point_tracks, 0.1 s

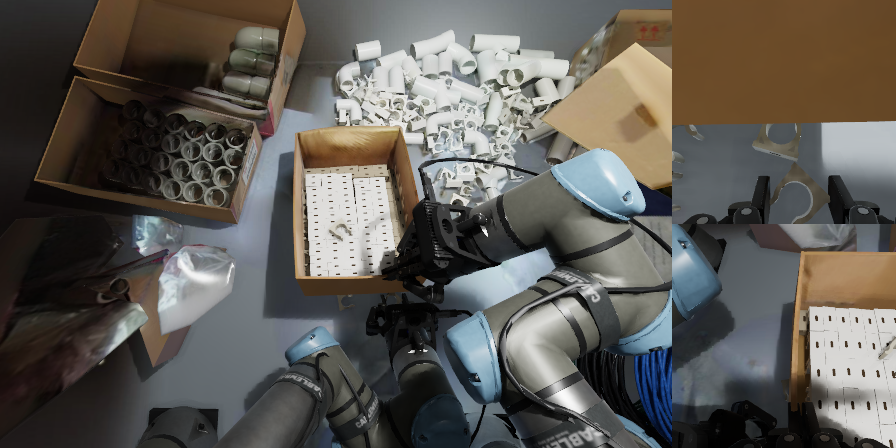R 89 80 562, -58 38 72, -9 -91 40, 4. L 122 162 736, -4 -37 93, 100 -6 2, 42. Camera 771, 0 -14 -99
0: (452.5, 249.7, 0.476)
1: (392.4, 280.9, 0.557)
2: (390.1, 266.4, 0.567)
10: (406.5, 339.2, 0.624)
11: (408.1, 299.7, 0.736)
12: (379.2, 301.5, 0.735)

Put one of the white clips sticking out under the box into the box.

0: (452.4, 249.6, 0.476)
1: (392.2, 279.6, 0.558)
2: (390.3, 267.6, 0.566)
10: (406.7, 342.0, 0.616)
11: (399.0, 302.2, 0.727)
12: (388.5, 302.8, 0.727)
